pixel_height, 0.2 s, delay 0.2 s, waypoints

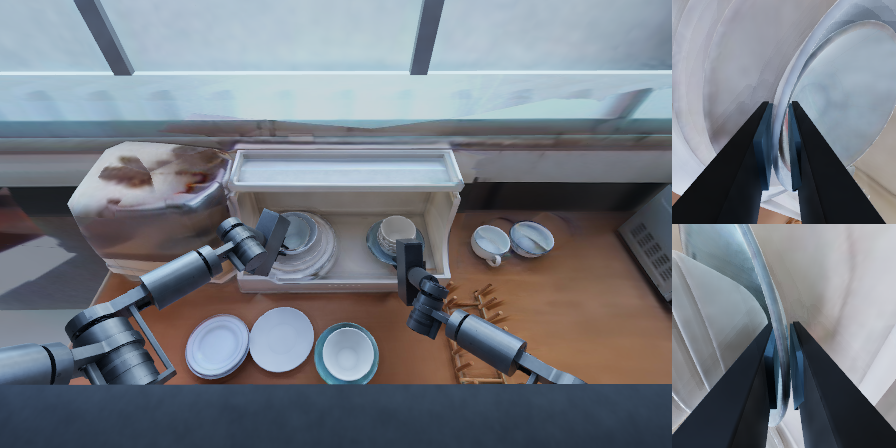R 183 780 472, -5 75 66, 6 67 -74, 7. L -146 744 491, 20 89 42, 37 -46 81, 10. Base. Camera 827, 1 79 62, 100 -1 0

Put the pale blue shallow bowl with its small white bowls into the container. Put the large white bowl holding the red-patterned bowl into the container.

R399263045498500499513 L282250083501501501513 B500500500
